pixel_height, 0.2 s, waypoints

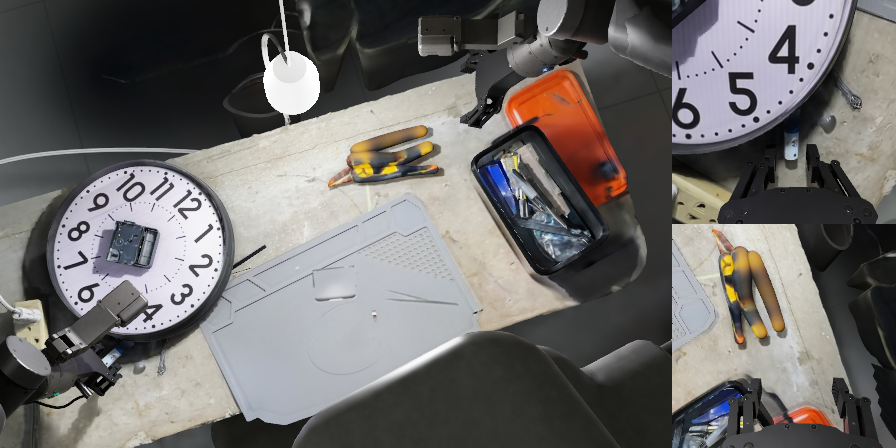R 178 1125 424, -33 94 1, 4 0 100, 66. L -315 1221 75, 15 98 14, 68 0 -73, 29. Camera 1243, 0 98 21, 100 0 0

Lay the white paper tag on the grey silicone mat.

R469093118500500500501 L106360017500500500499
